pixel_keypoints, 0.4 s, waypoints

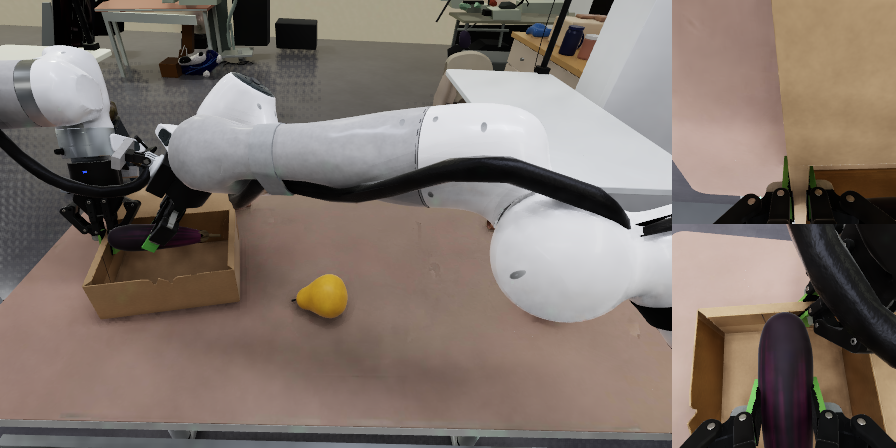R -334 23 677, -64 66 39, -17 -62 77, 43. L -432 43 704, 5 97 24, 98 -10 19, 12. Camera 559, 4 -78 -62

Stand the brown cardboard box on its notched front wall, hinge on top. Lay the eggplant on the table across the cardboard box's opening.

R357423464323502489327490444 L261434491279527490267529493
